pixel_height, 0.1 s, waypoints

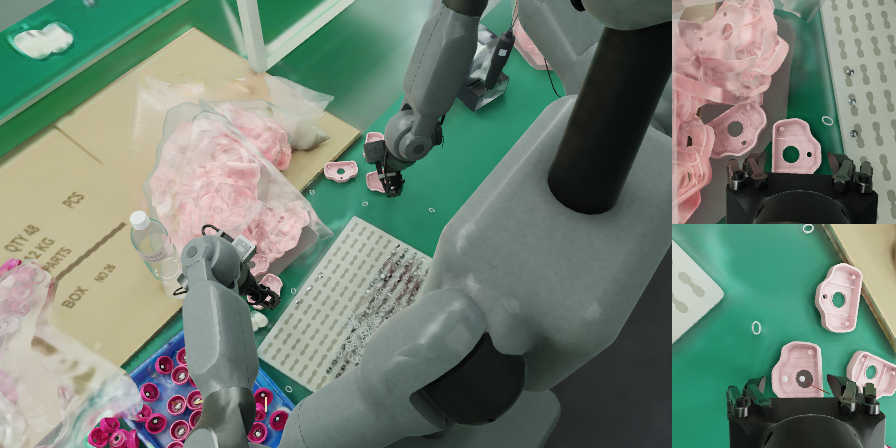R 114 1083 779, -8 95 31, -24 -32 92, 74. L -160 1089 482, 21 94 26, 78 0 -63, 74. Camera 1108, 0 86 52, 100 0 0

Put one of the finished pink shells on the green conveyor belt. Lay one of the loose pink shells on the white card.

R384181025500501502496 L266292018500500500496
